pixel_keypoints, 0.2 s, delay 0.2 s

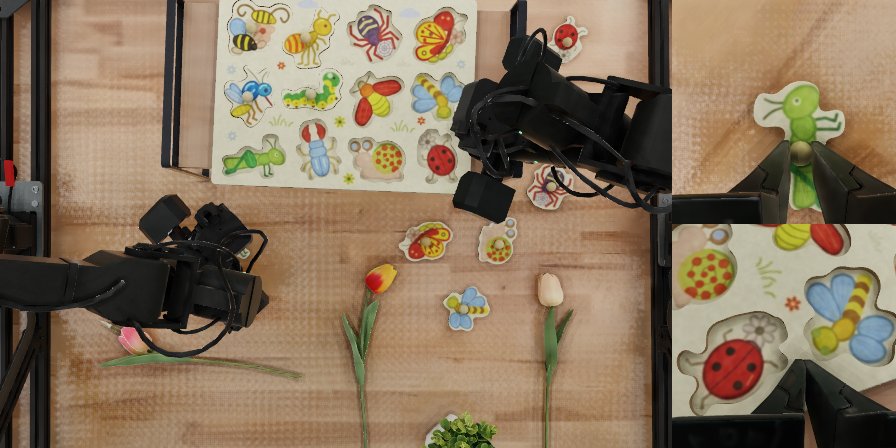R 142 -107 706, -51 -18 84, 34 -94 0, 0. L -154 39 856, 20 -15 97, 67 74 -2, 11. Camera 871, -1 -1 -100

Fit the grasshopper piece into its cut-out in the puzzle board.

R708368500622371500628347500 L344581438392558446383540446
